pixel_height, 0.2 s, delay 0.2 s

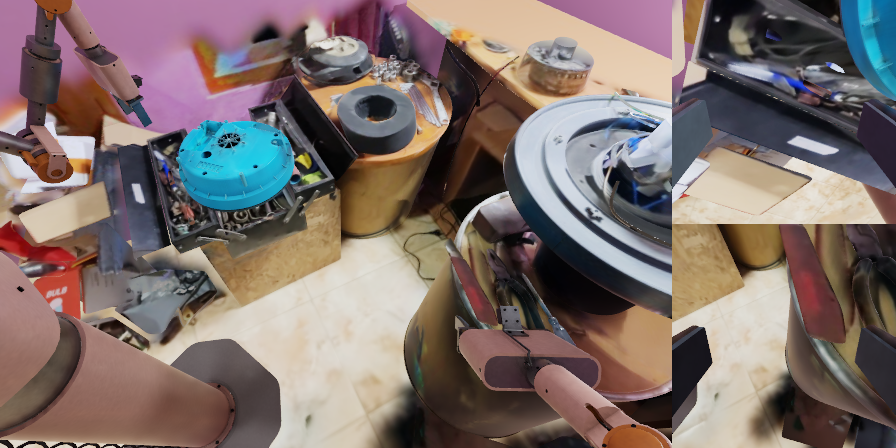R 245 564 181, -1 78 63, 100 3 -2, 78. L -523 513 712, 4 100 1, 78 -3 -63, 78. Camera 653, -2 82 58, 100 2 0

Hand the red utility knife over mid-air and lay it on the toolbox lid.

R517321076516479498500 L136115140
